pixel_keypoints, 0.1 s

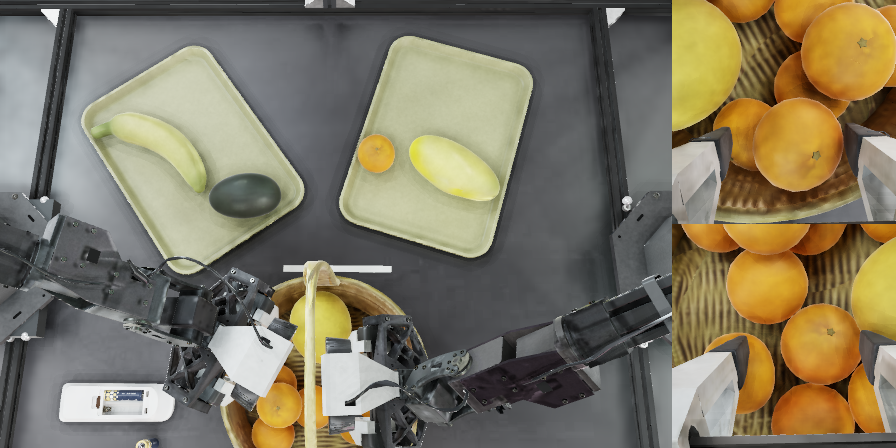R 13 196 742, -54 24 80, -3 -96 27, 62. L -94 162 743, 38 43 82, -46 85 -24, 63. Camera 839, -2 -27 -96

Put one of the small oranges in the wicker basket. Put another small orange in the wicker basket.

R574739499512801498509690500 L366659500404752499439654500
